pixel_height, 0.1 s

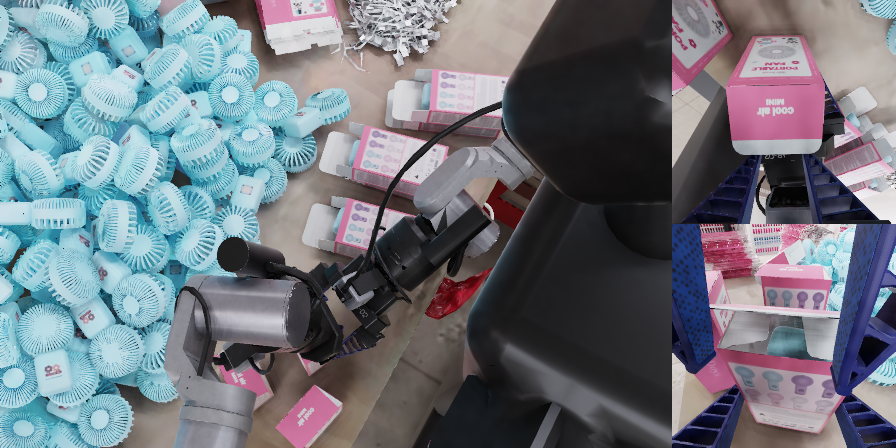R -39 1038 171, -74 35 -58, -61 0 79, 78. L -9 947 186, 26 95 15, -48 -1 88, 42. Camera 1113, 0 95 32, 100 0 0

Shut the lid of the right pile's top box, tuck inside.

R310337075500500500459 L327317162500500500499
